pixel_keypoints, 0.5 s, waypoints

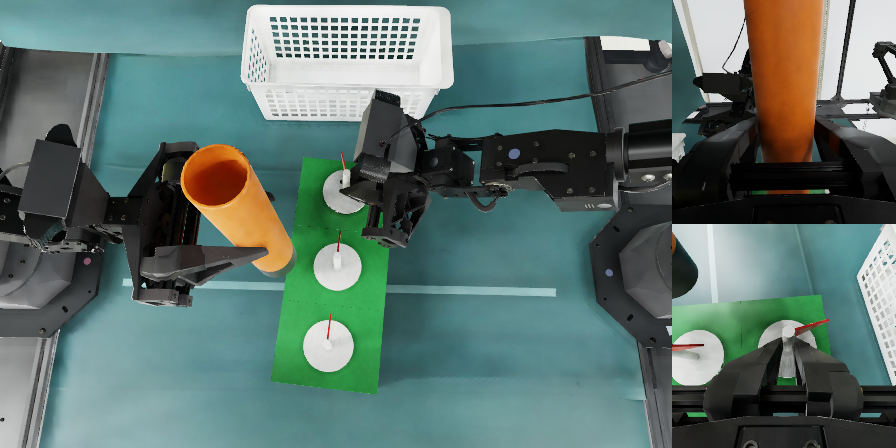R 16 -49 598, -71 5 71, 20 -94 27, 8. L -74 -1 426, 99 1 -13, -5 95 -30, 46. Camera 690, -1 -29 -96

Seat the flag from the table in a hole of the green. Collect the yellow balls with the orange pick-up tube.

R589430513509478504517419517 L302496501420515518423485486
